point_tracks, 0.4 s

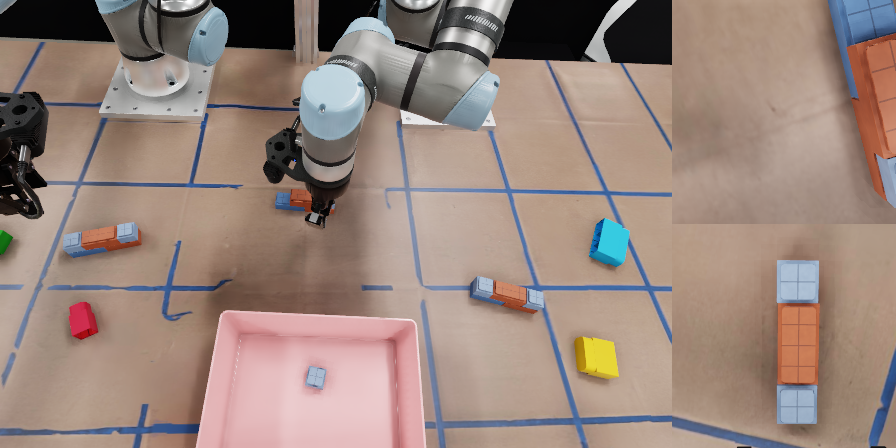R -478 -42 605, -6 49 87, 26 85 -46, 50. L -21 -24 727, -6 40 91, 33 -86 40, 50. Camera 714, 6 -49 -87
0: (-20.9, 147.5, 0.501)
1: (38.1, 180.3, 0.621)
2: (33.5, 216.0, 0.589)
10: (327.0, 179.6, 0.617)
11: (331.0, 196.6, 0.740)
12: (318.5, 227.3, 0.713)

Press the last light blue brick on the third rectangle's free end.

0: (-20.7, 147.4, 0.501)
1: (38.3, 180.3, 0.621)
2: (33.6, 216.0, 0.589)
10: (315.5, 233.3, 0.533)
11: (330.2, 249.9, 0.652)
12: (298.8, 275.8, 0.629)
